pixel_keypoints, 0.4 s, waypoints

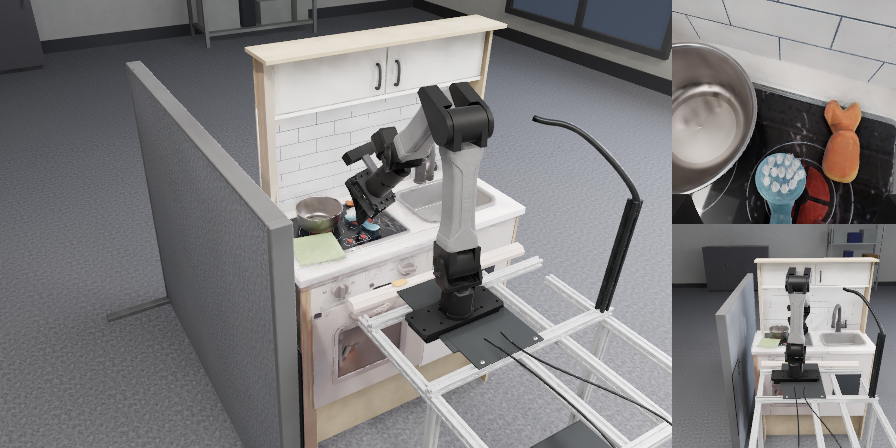R 75 -13 1487, -47 41 78, 69 -37 62, 42. Camera 801, 1 -85 -53

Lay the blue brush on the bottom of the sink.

R555460501520502499539487502
